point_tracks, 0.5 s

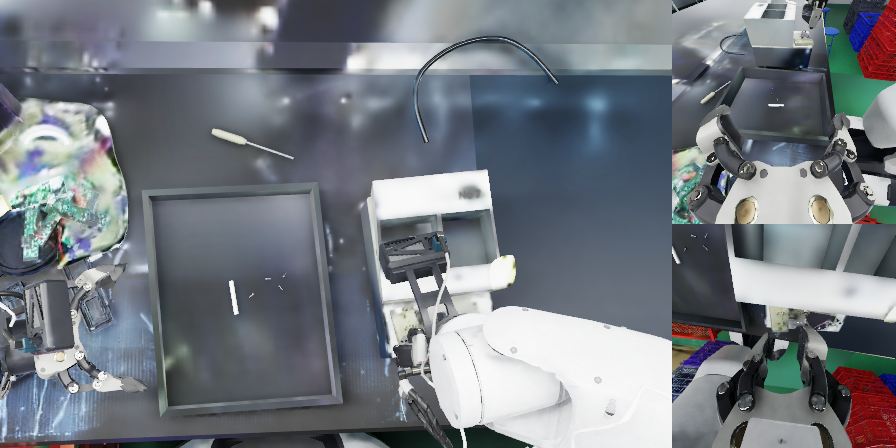R 104 134 819, -13 5 99, 97 -21 14, 37. L -222 115 803, 92 -13 37, 21 96 -18, 120. Camera 958, 9 -20 -98
0: (456.8, 353.4, 0.700)
1: (402.5, 345.8, 0.815)
2: (449.5, 334.2, 0.823)
10: (25.6, 346.4, 0.759)
11: (150.5, 387.3, 0.790)
12: (130.1, 265.3, 0.816)

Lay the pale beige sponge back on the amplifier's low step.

0: (589.4, 336.9, 0.674)
1: (514.0, 325.1, 0.789)
2: (563.1, 316.9, 0.796)
10: (25.6, 346.4, 0.759)
11: (150.5, 387.1, 0.790)
12: (130.0, 265.2, 0.816)
